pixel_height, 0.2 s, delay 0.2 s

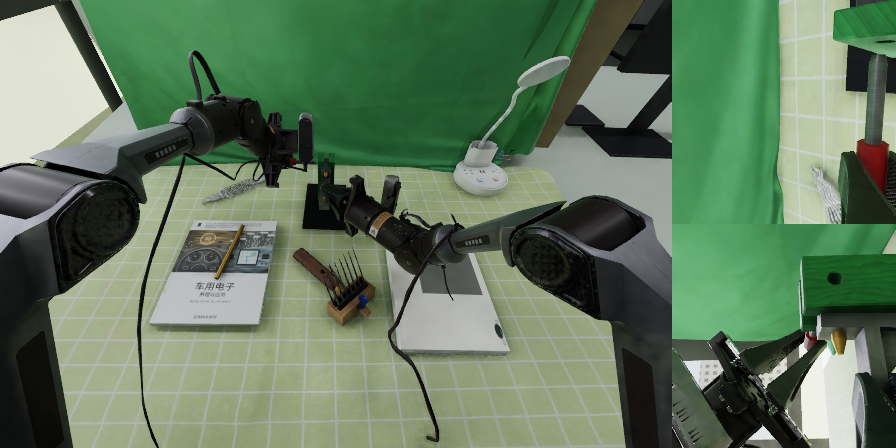R 3 416 470, -70 3 72, 1 100 -3, 9. L -91 391 538, 23 77 60, 0 62 -79, 14. Camera 515, 3 74 67, 100 -4 0

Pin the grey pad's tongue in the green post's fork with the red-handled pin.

R330192099500500500491 L290163120499500500486
